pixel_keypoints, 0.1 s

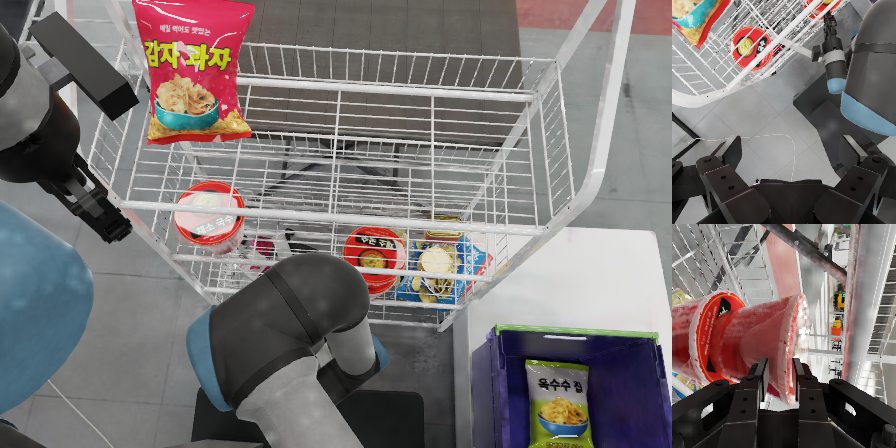R 36 127 1073, 56 -57 59, 21 -60 -78, 22. L -239 -24 485, -3 37 93, 71 66 -25, 85. Camera 756, 0 -36 -93

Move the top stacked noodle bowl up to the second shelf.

R484644500514593498519581502
